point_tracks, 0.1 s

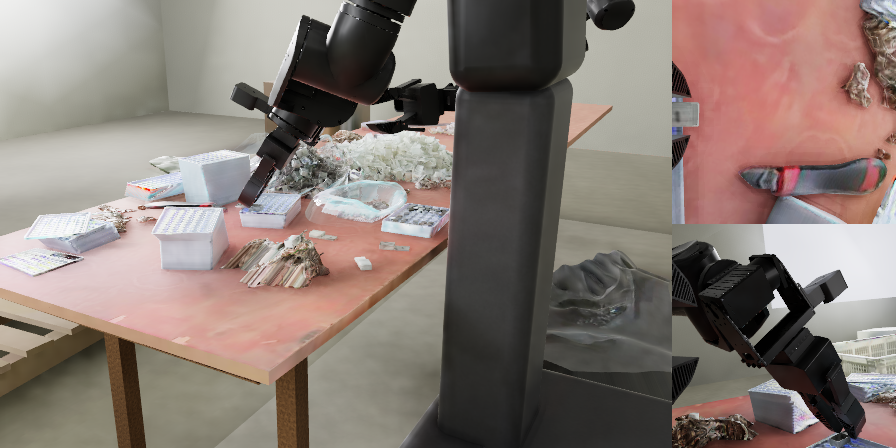R 71 -207 1222, -81 23 -54, 10 96 26, 34. L -167 -49 1249, -52 76 39, 20 -34 92, 25. Camera 391, 0 -95 -31
0: (421.3, 105.1, 1.287)
1: (372.8, 99.3, 1.215)
2: (375.3, 128.0, 1.229)
10: (279.5, 148.2, 1.202)
11: (252.5, 195.0, 1.269)
12: (245.0, 202.1, 1.228)

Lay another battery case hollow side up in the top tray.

10: (279.9, 148.1, 1.202)
11: (253.1, 195.1, 1.270)
12: (245.7, 202.1, 1.229)
